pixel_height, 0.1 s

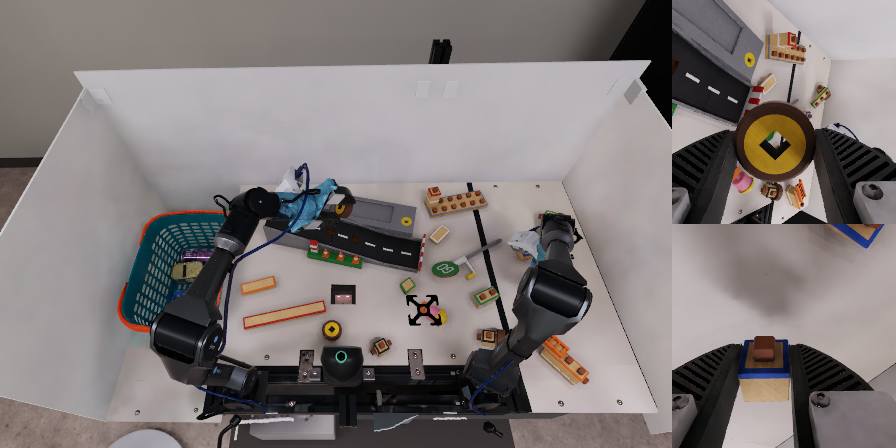R 541 946 448, 28 96 -6, 73 -17 66, 31. L 0 721 526, 71 58 40, 57 -80 16, 51. Camera 1006, -2 83 56, 100 2 0

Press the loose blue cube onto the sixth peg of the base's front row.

R553267082516505489469 L342209285500500500460
